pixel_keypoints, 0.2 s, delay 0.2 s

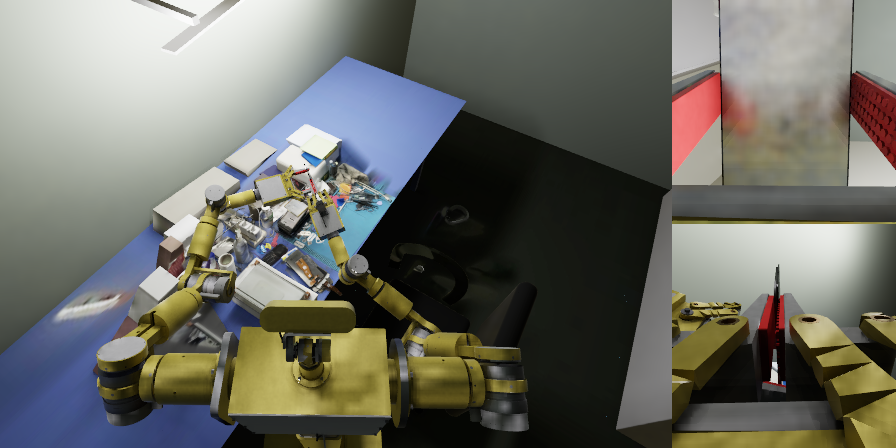R -82 -141 1311, -35 -87 34, 92 -39 -3, 3. L -90 -165 1386, 90 -30 31, -37 -91 20, 71. Camera 1312, 1 -57 -82

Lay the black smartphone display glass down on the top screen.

R488484500470445500484435500 L445447500472420499479448501
